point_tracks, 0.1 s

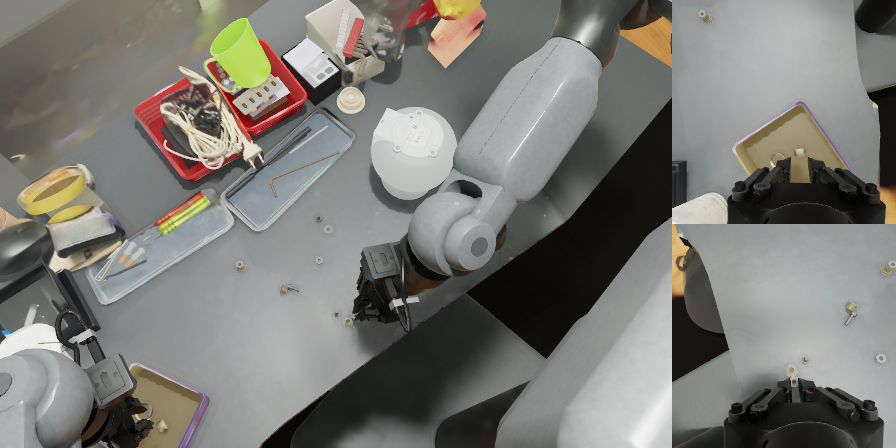R 33 141 960, -32 44 84, -30 -88 35, 11. L -256 260 827, 9 31 95, 54 78 -31, 21. Camera 973, 0 -37 -93
0: (387.7, 287.0, 0.860)
1: (360.6, 324.0, 0.955)
2: (354.3, 305.4, 0.966)
10: (106.3, 416.3, 0.714)
11: (152.4, 431.4, 0.821)
12: (138.7, 404.4, 0.833)

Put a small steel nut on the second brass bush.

0: (386.3, 290.0, 0.858)
1: (358.1, 323.6, 0.955)
2: (353.9, 311.2, 0.962)
10: (106.3, 416.2, 0.714)
11: (152.4, 431.3, 0.821)
12: (138.8, 404.4, 0.833)
